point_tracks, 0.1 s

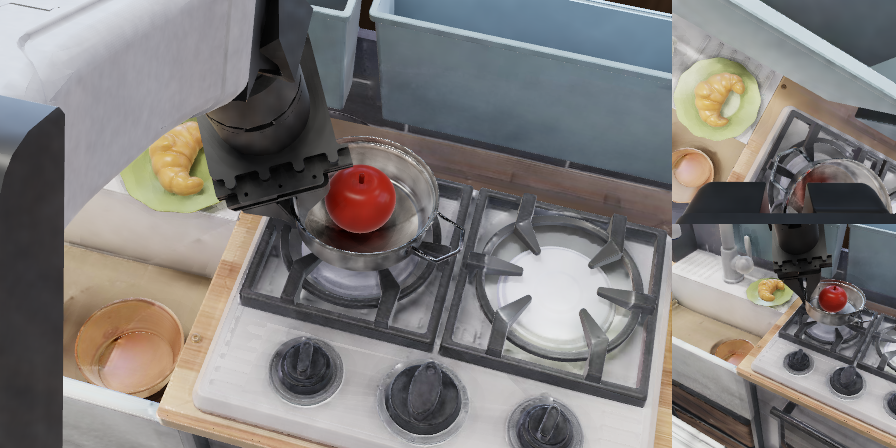R -27 -9 645, 6 18 98, 97 -25 -1, 3. Camera 595, 0 -56 -83
0: (271.5, 167.3, 0.527)
1: (277.4, 214.9, 0.645)
2: (311.5, 206.1, 0.645)

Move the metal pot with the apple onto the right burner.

0: (325.8, 150.7, 0.498)
1: (327.6, 195.3, 0.617)
2: (358.7, 187.2, 0.616)
